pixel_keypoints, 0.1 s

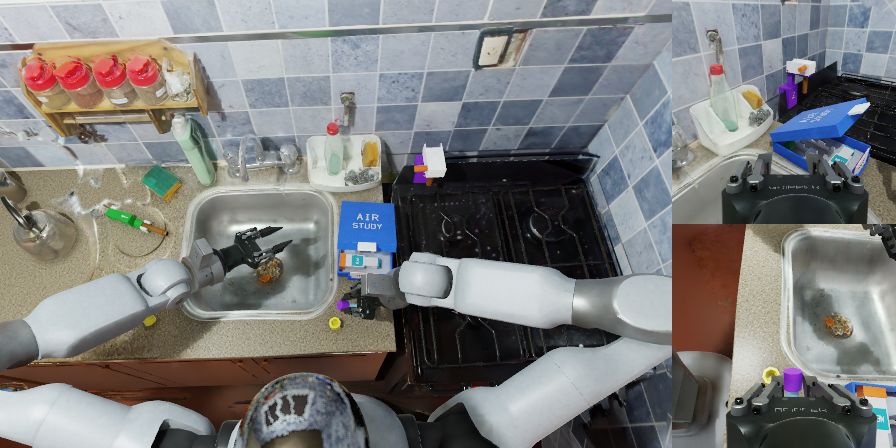R 16 194 1062, -51 30 81, -1 -94 34, 22. L -125 27 1071, 74 -32 59, 60 72 -35, 42. Camera 1143, -2 -43 -90

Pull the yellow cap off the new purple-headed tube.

R531604501510625510510613503 L406544502456532502441505502
